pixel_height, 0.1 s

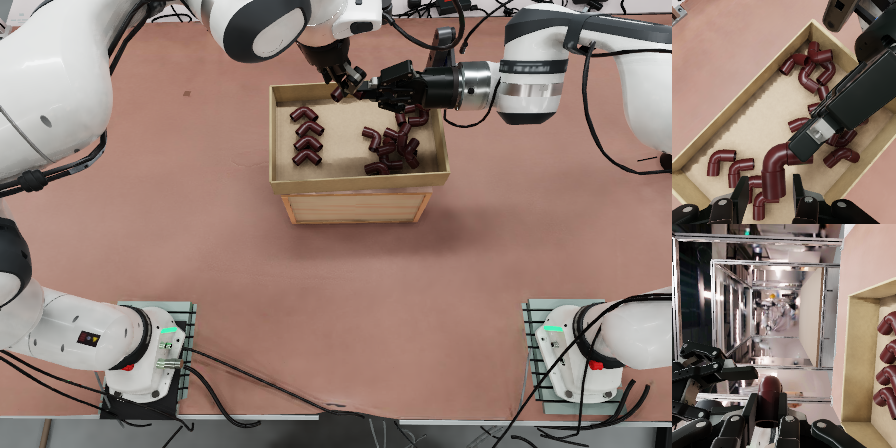R 36 645 483, -100 1 -1, 1 100 2, 22. L -11 617 477, 14 98 15, 73 0 -68, 40. Camera 1047, -2 95 32, 100 2 0

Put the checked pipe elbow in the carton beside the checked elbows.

R362089403498500502478 L335085430503499499500
